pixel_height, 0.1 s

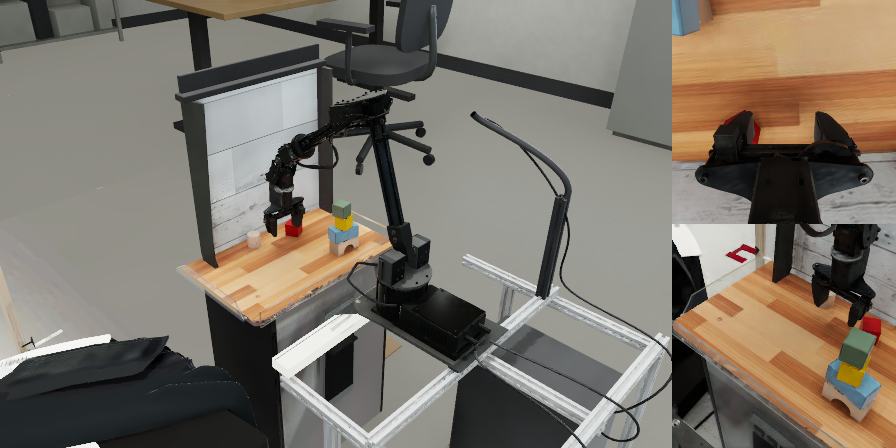R -114 660 1130, -6 99 9, -76 1 -65, 56. Camera 713, 0 50 86, 100 0 0

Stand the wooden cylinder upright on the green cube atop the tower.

R270224059509495508500
